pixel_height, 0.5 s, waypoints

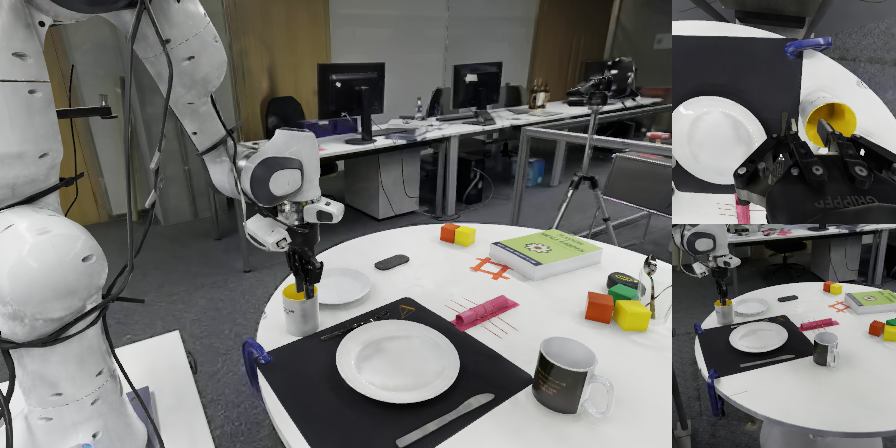R -84 460 784, -1 100 -2, -54 1 84, 34. Camera 577, -1 37 93, 100 4 0

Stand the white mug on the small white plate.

R308302085501500499500
